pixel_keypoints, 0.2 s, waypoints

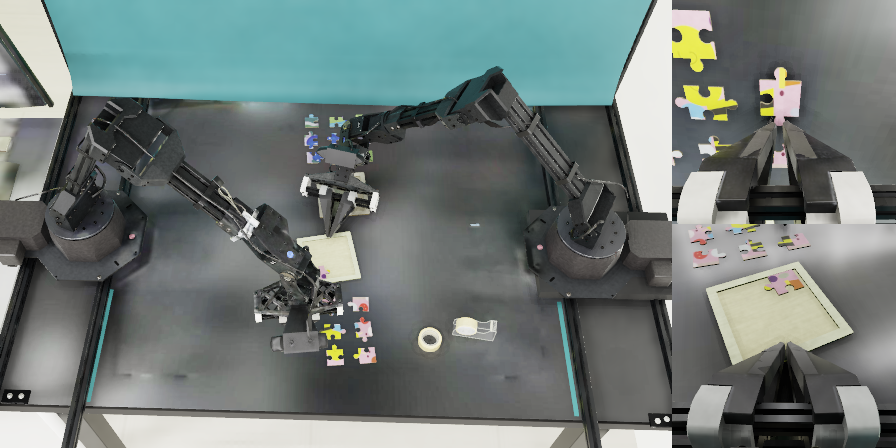R -12 14 1482, -24 96 -16, -97 -22 13, 0. L -65 178 1369, 0 56 83, -100 8 -5, 4. Camera 1254, 0 -56 -83

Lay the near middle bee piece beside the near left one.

R510426504501514506491511506 L463594506460642506470640506
